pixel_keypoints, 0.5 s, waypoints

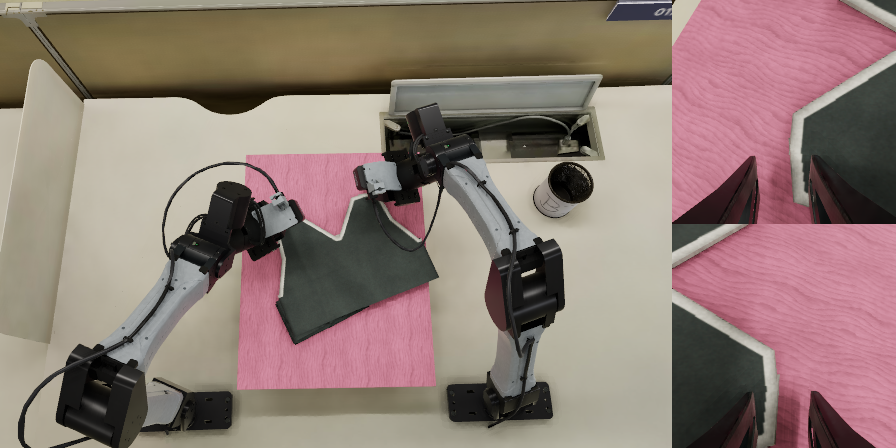R 68 -68 1066, -66 22 71, -24 -97 8, 31. L -110 -8 1043, 48 -22 85, 48 88 -4, 31. Camera 1126, 0 -31 -95

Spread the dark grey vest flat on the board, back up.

R581427506538470506532437506 L408517508451512509439482509
